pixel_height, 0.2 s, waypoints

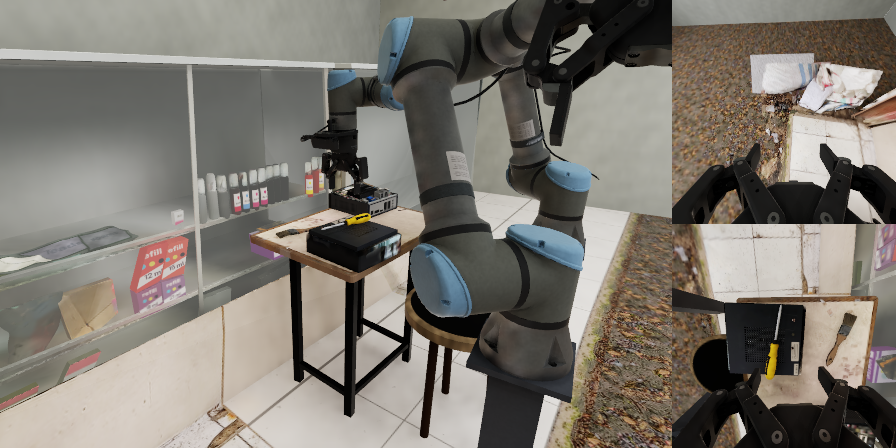R 24 307 1118, 1 100 -1, -76 2 65, 88. L 189 42 257, -25 87 -42, -84 1 53, 87. Camera 469, 0 34 94, 100 0 0

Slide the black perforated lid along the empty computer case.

R342206123496503496500 L637148427500500500500
